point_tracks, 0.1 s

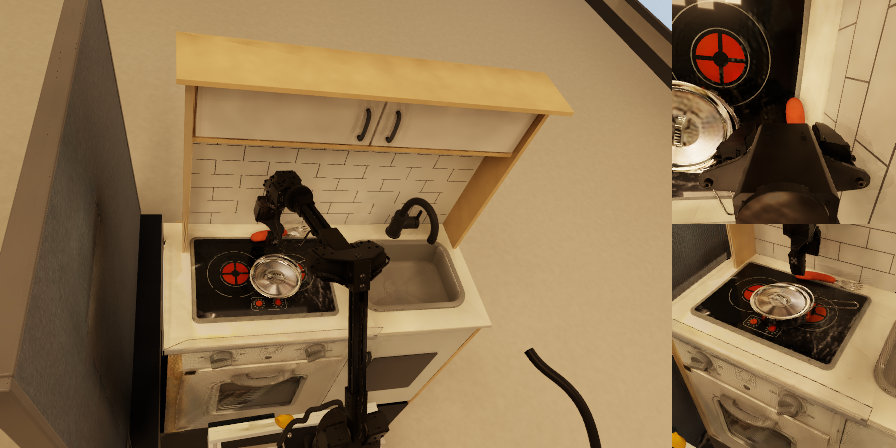R -137 10 1015, -30 54 79, -24 -84 48, 56. Camera 847, 24 -63 -74
0: (280.6, 193.9, 0.920)
1: (271.5, 245.2, 0.997)
2: (264.8, 213.2, 1.033)

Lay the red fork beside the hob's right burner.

0: (281.1, 195.9, 0.931)
1: (273.4, 246.6, 1.007)
2: (266.3, 215.0, 1.044)
